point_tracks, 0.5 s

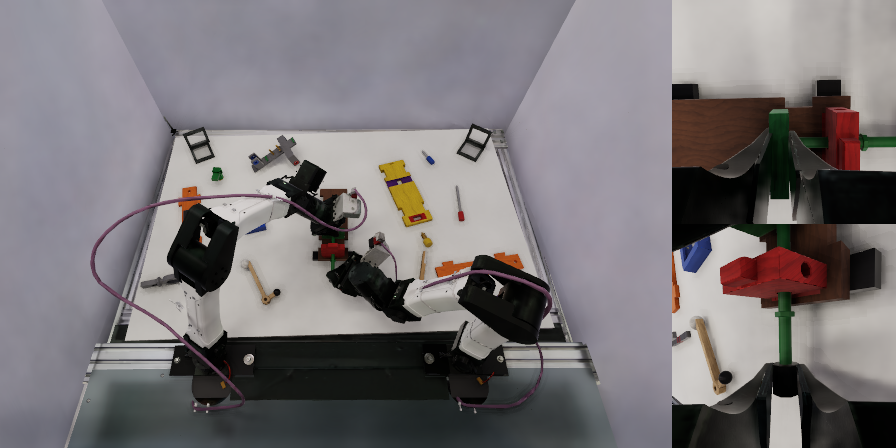R -2 134 992, -48 -34 81, 73 36 59, 20. L 3 18 1028, 71 36 61, -2 87 -49, 14. Camera 961, -1 -51 -86
0: (359.5, 297.3, 0.895)
1: (329.8, 272.7, 0.980)
2: (340.6, 276.8, 1.004)
10: (304.0, 214.2, 0.955)
11: (337.2, 235.9, 1.020)
12: (337.4, 225.0, 1.037)

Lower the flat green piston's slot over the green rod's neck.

0: (359.5, 297.3, 0.895)
1: (332.5, 273.7, 0.986)
2: (338.0, 275.8, 0.998)
10: (304.1, 216.1, 0.964)
11: (336.9, 235.7, 1.032)
12: (337.1, 229.3, 1.042)
